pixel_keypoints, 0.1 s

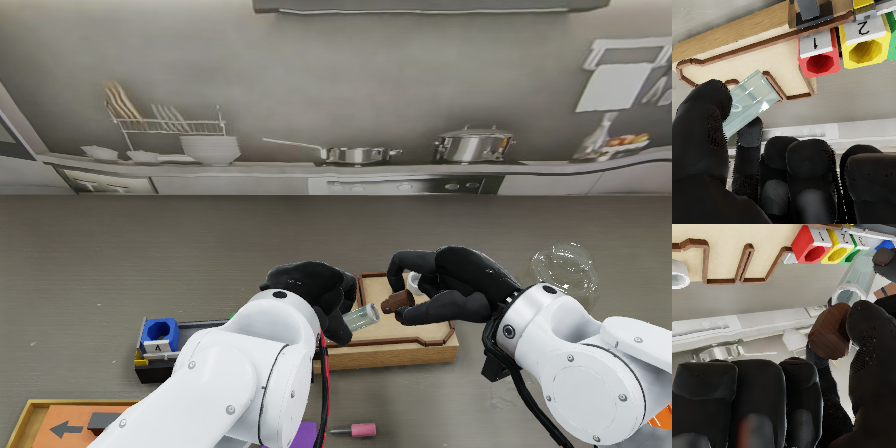R 77 89 588, -83 42 37, 4 70 -71, 20, tips -18 -132 176, -19 -170 174, -13 -137 112, 2 -131 102, 13 -132 90. L 13 121 616, 58 54 61, -13 -68 72, 21, tips 3 133 182, 0 170 180, 2 139 117, 13 138 107, 27 128 86. Camera 682, 1 -73 -68

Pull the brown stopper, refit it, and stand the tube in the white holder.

R659552500563602488566622512t500500500i500500500 L452575499512634486513653511t499500500i500500500
